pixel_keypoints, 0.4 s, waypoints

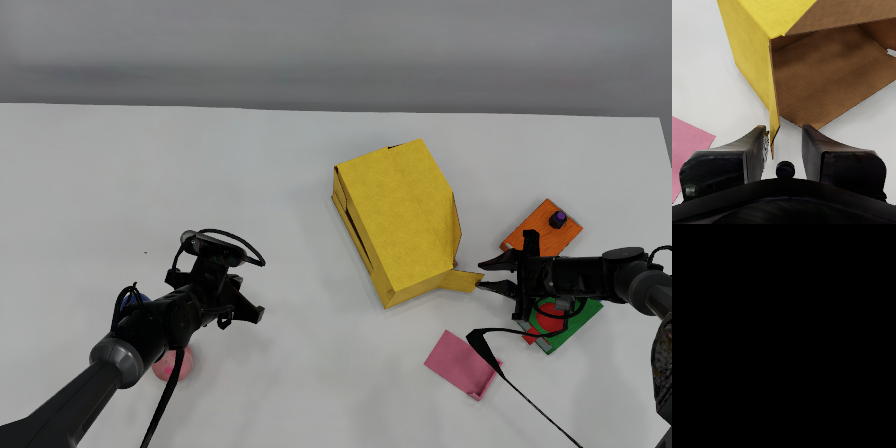R 245 85 1022, -69 7 72, 21 -93 30, 25. L -151 88 936, 24 -13 96, -91 -38 17, 0. Camera 1065, 1 -41 -91

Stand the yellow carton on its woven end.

R706583517637603515640568514 L363618501394584501405592501
